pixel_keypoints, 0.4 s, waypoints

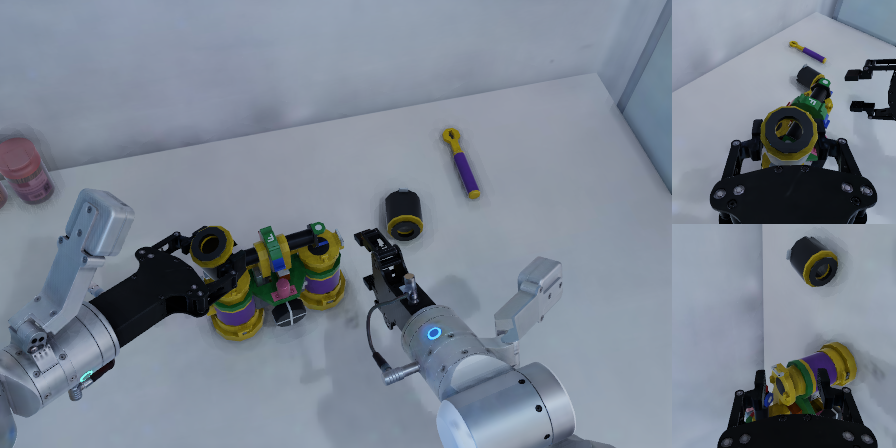R 38 41 726, -33 -40 85, 19 86 48, 48. L -121 29 682, 62 -45 64, 78 45 -44, 44. Camera 744, 0 -54 -84

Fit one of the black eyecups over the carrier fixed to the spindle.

R586646500530514498541599501 L283648517389560531374546502
